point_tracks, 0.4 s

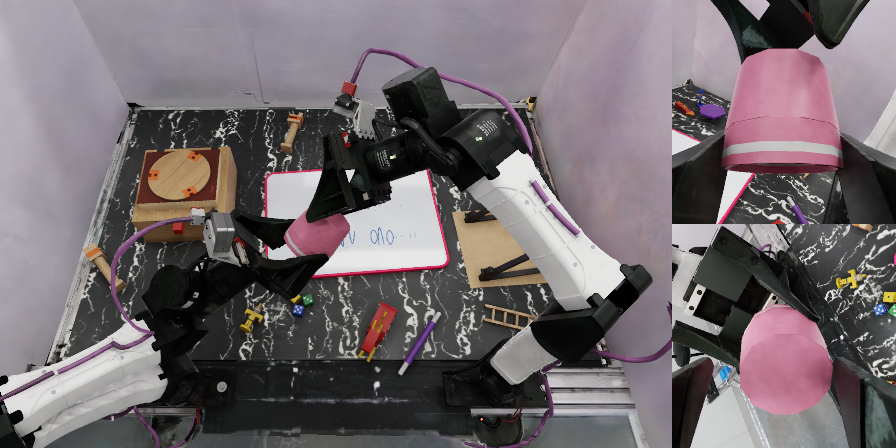R -12 -23 659, -86 26 44, 43 -12 90, 91. L -40 25 684, 81 -58 -9, 37 62 -69, 76. Camera 930, 1 -51 -86
0: (403.0, 183.3, 0.606)
1: (309.8, 211.6, 0.610)
2: (343.4, 205.2, 0.709)
10: (247.4, 285.0, 0.694)
11: (320.6, 261.6, 0.651)
12: (299.6, 220.8, 0.717)

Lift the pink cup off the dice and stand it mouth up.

0: (427.6, 180.2, 0.589)
1: (332.1, 211.1, 0.593)
2: (364.1, 206.0, 0.692)
10: (246.1, 284.0, 0.691)
11: (313.5, 250.4, 0.657)
12: (301.5, 226.3, 0.695)
